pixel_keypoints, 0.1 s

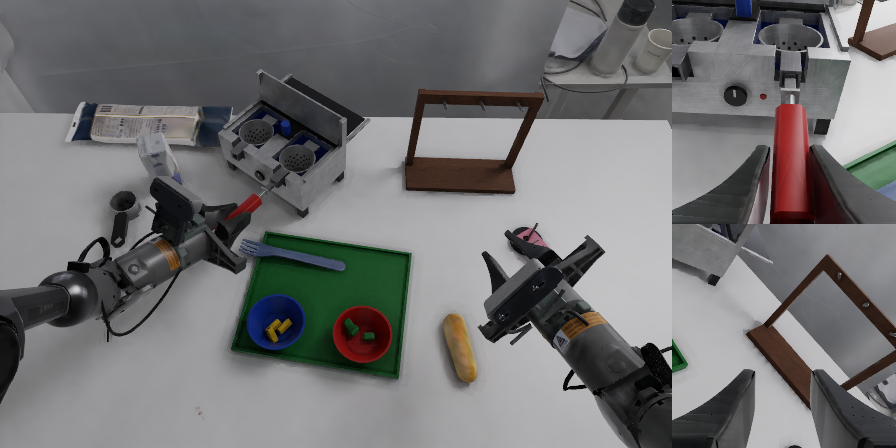R 207 33 625, -31 -59 75, 68 -69 -26, 30. L -151 -12 766, 58 -42 70, 79 51 -35, 19. Camera 722, 0 -54 -84

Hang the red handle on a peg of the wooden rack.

R690618554606553533630502528 L327554486396502494386493485
